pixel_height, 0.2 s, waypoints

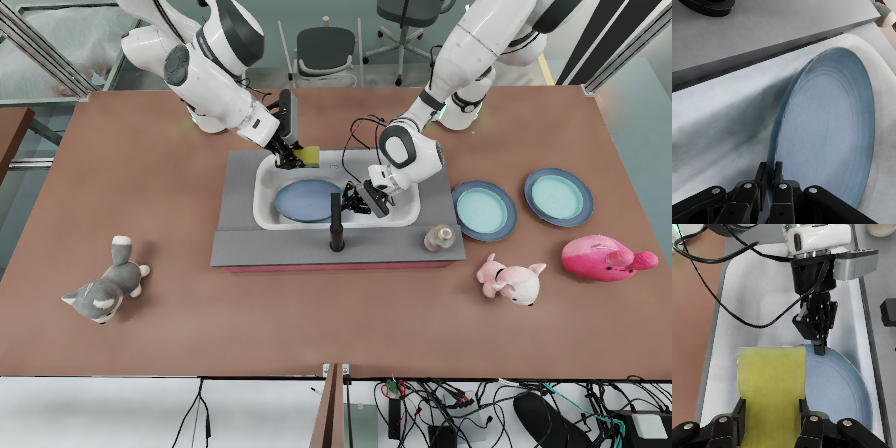R -110 622 426, 48 87 7, 5 5 -100, 44. L 7 821 360, -74 66 -14, -61 -56 56, 10. Camera 937, -2 94 34, 100 2 0

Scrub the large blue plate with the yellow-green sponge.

R301157316500500500461 L342207117500500500493
